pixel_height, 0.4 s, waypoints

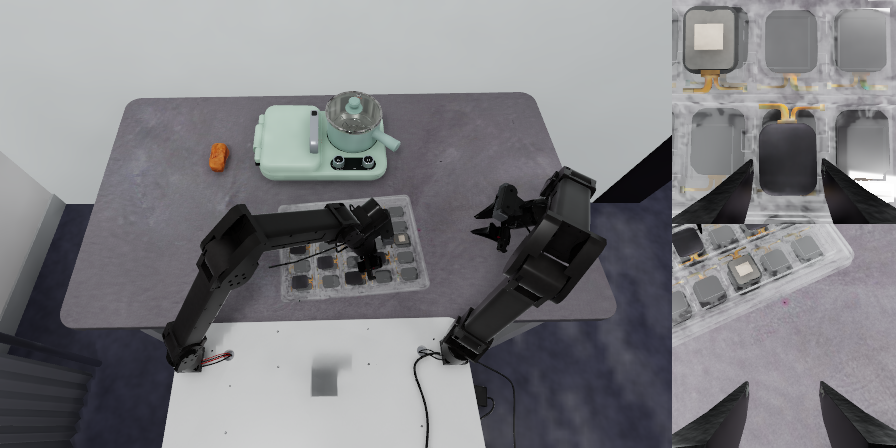R 361 791 433, -57 79 22, 37 0 93, 43. L 114 892 389, 41 91 5, 13 0 -99, 42. Camera 916, 1 88 48, 100 -2 0

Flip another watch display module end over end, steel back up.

R478224125500500500501 L374257023500500500499
